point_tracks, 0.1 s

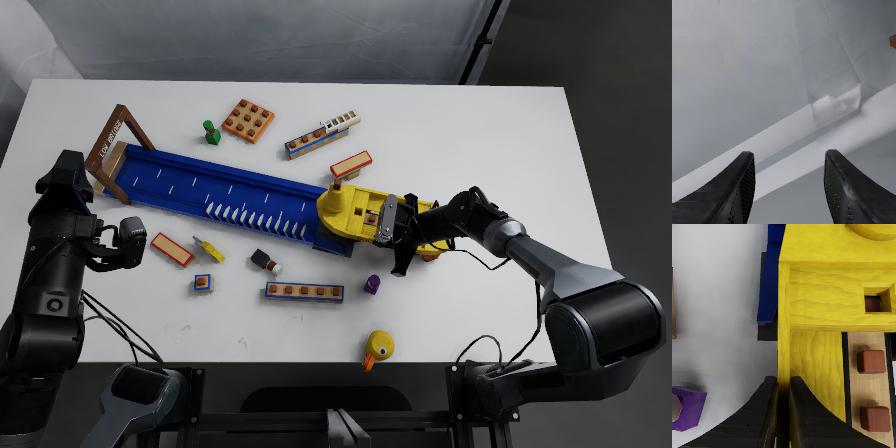R 89 33 819, -56 21 80, 22 -90 39, 6. L -334 -66 516, -18 -85 50, -47 52 71, 38. Camera 851, 2 -38 -92
0: (424.0, 228.4, 0.723)
1: (379.1, 246.1, 0.814)
2: (381.4, 234.4, 0.824)
10: (57.9, 255.5, 0.456)
11: (72.7, 185.3, 0.537)
12: (73.4, 157.4, 0.496)

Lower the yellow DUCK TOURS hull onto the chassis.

0: (423.5, 230.7, 0.724)
1: (379.4, 247.2, 0.817)
2: (381.2, 238.2, 0.824)
10: (57.9, 255.6, 0.457)
11: (72.6, 185.1, 0.537)
12: (73.3, 157.7, 0.496)
